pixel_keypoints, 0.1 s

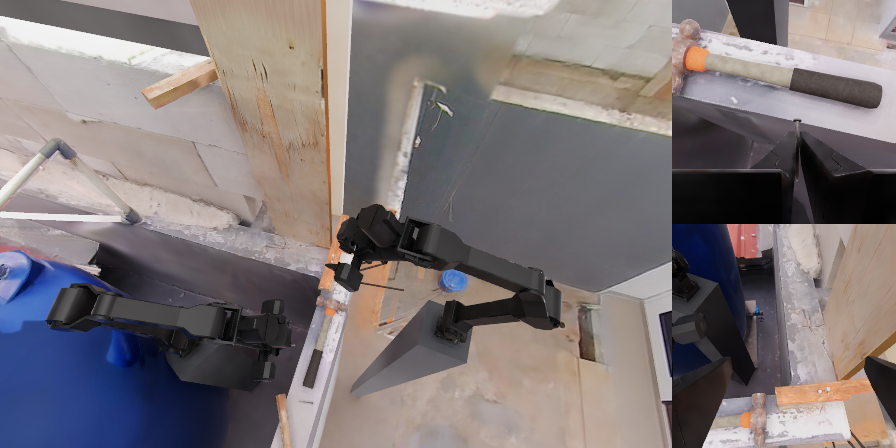R 2 59 757, -71 8 70, 36 -82 45, 86. L -128 312 841, 55 43 71, -6 87 -48, 2. Camera 975, 1 -49 -87

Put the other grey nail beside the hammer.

R542535500493567500509509500 L426700463457720467458711463
